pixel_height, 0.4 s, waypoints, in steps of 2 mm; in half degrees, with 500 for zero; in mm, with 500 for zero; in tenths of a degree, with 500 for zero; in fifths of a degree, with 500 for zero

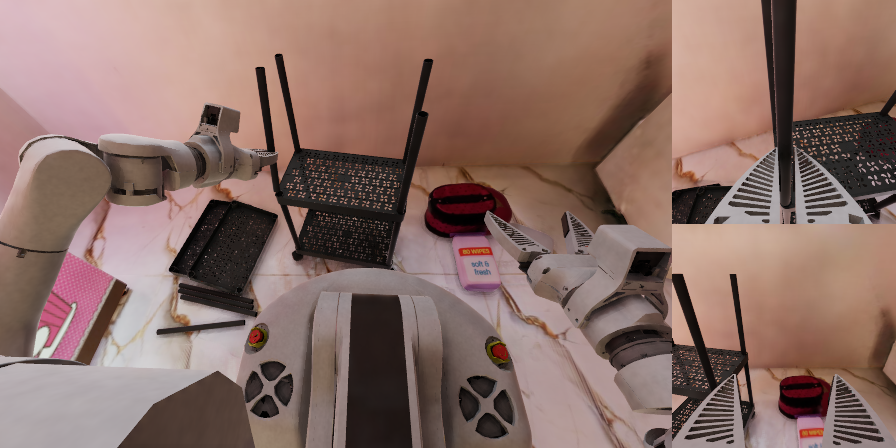R 315 411 279, 7 35 93, 100 -2 -7, 119. L -188 441 510, 27 61 74, 93 1 -36, 17. Base. Head 5 56. Camera 950, -5 82 56, 100 6 0

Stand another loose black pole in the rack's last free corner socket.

R527218269 L271157252500500500483 B500500500 E500500
